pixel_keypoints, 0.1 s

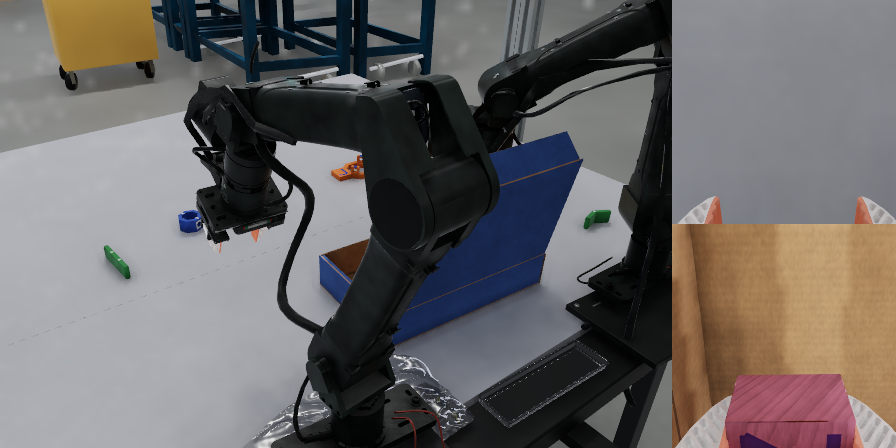R 230 21 995, -2 86 51, -52 -44 73, 40. L -138 21 850, -22 60 77, 86 -27 44, 53. Camera 625, 0 -86 -51

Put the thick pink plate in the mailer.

R648442513650548518630528510 L410439500426511501375534499
